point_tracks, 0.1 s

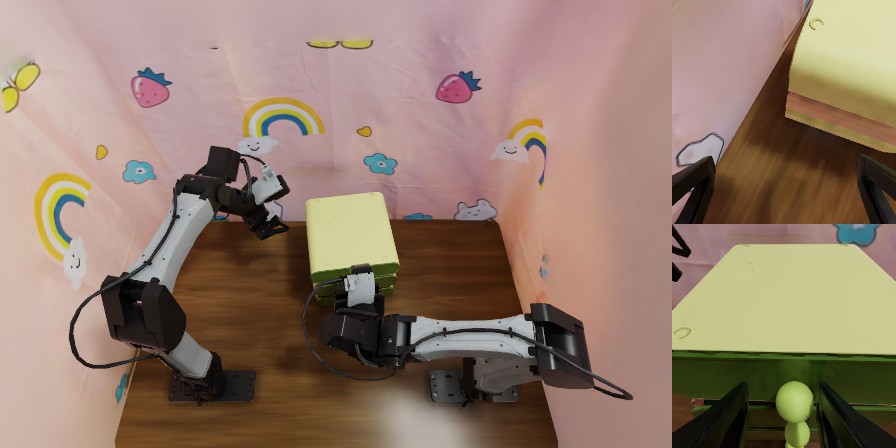R 37 124 825, -14 -59 79, 99 -15 7, 46. L -146 -28 902, 58 16 80, 46 74 -48, 98. Camera 967, -2 -52 -85
0: (363.3, 322.7, 0.730)
1: (338.0, 281.9, 0.823)
2: (366.8, 277.3, 0.827)
10: (237.5, 202.3, 0.806)
11: (285.9, 230.4, 0.874)
12: (267.4, 195.4, 0.931)

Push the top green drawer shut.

0: (367.6, 333.1, 0.737)
1: (342.1, 292.3, 0.832)
2: (370.5, 287.3, 0.836)
10: (237.5, 202.3, 0.806)
11: (286.0, 230.5, 0.874)
12: (267.3, 195.3, 0.931)
